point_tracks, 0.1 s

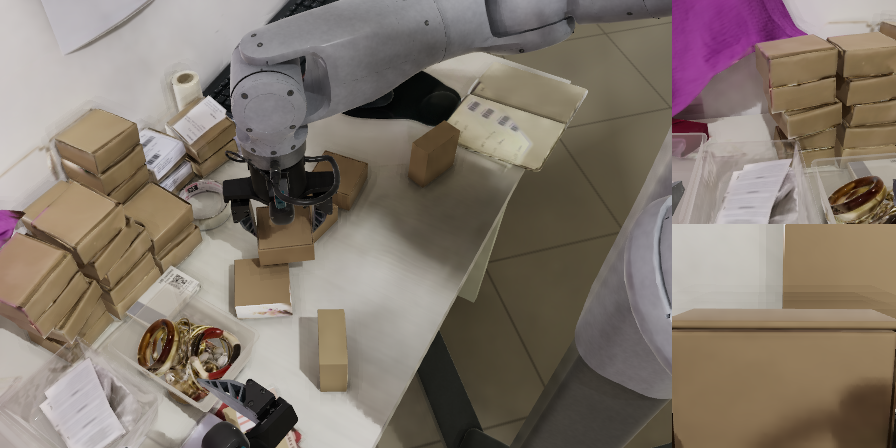R -70 7 876, 0 63 78, -99 8 -7, 73. L -149 182 590, -73 -29 61, 64 -60 48, 83. Camera 762, 0 -62 -78
0: (279.0, 167.4, 0.783)
1: (318.7, 226.3, 0.880)
2: (250.5, 232.0, 0.873)
10: (259.9, 494.5, 0.517)
11: (214.1, 382.2, 0.615)
12: (128.6, 466.2, 0.566)

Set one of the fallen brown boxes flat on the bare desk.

0: (270.1, 177.7, 0.771)
1: (307.0, 236.3, 0.867)
2: (245.9, 241.4, 0.861)
10: (260.4, 494.2, 0.517)
11: (214.4, 382.0, 0.615)
12: (129.0, 466.1, 0.566)
